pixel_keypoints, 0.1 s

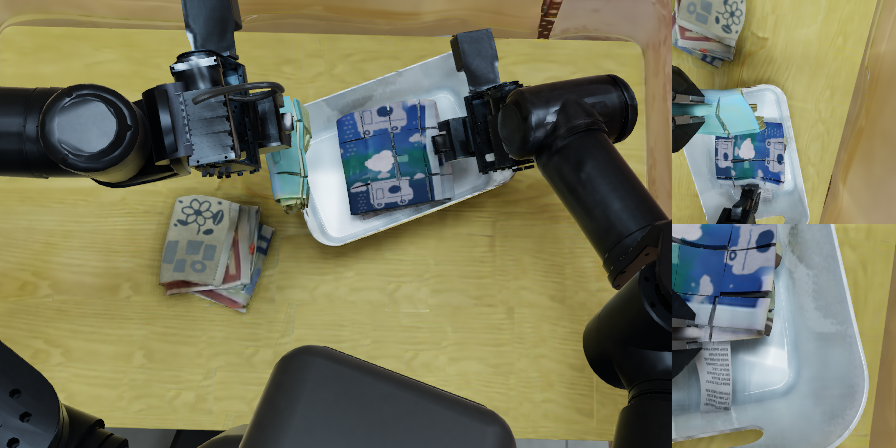R 156 -113 1137, -24 1 97, 95 -19 24, 9. L -72 -96 879, 18 -1 98, 97 -17 -18, 9. Camera 1168, 0 -16 -99

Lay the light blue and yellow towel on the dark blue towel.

R646361486595381485626372489 L403352500444368501427373499
